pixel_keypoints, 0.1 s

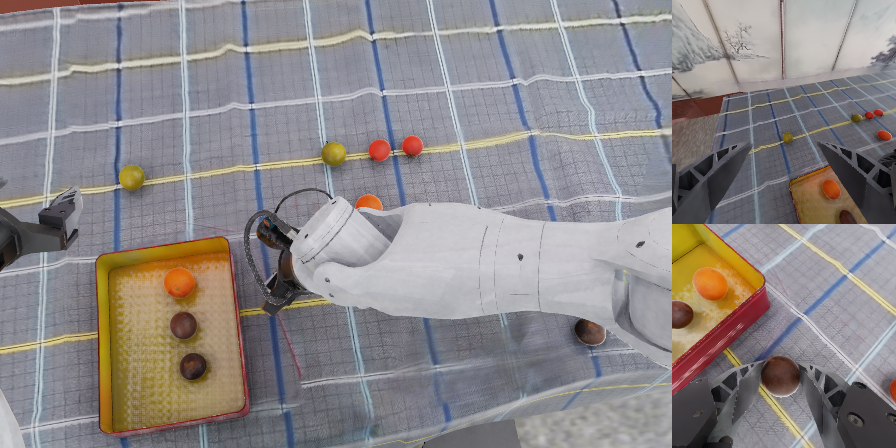R -63 68 921, -32 13 94, 61 -73 31, 41. L -332 -38 740, 11 -50 86, 99 14 -5, 79. Camera 901, 0 -40 -92

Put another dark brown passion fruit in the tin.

R465545447426581454453533453
